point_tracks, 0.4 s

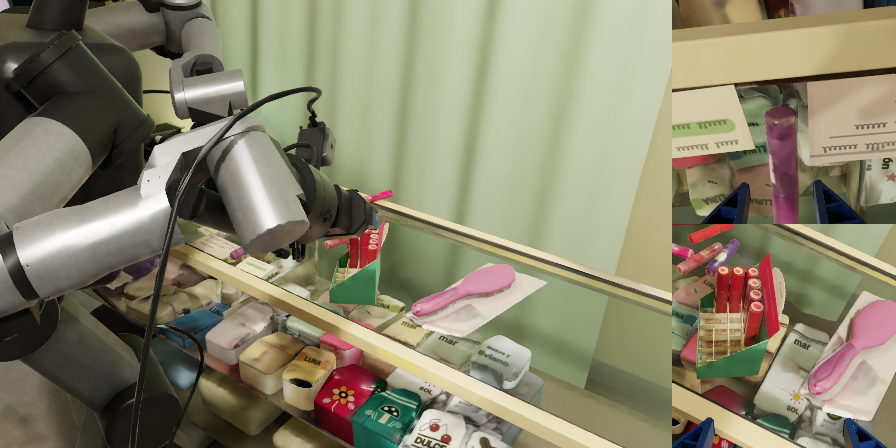R 14 8 869, 32 14 94, 95 -6 -32, 60. L -181 12 1216, 10 82 56, -75 -31 59, 30. Camera 648, -1 -88 -48
0: (314.6, 216.9, 0.756)
1: (318.4, 231.7, 0.882)
2: (375.0, 228.1, 0.856)
10: (227.9, 175.7, 1.149)
11: (231.4, 226.4, 1.231)
12: (248.8, 234.7, 1.202)

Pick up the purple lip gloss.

0: (323.3, 213.8, 0.766)
1: (320.4, 233.6, 0.890)
2: (375.7, 220.3, 0.872)
10: (228.2, 181.8, 1.154)
11: (231.9, 231.8, 1.236)
12: (249.1, 240.2, 1.207)
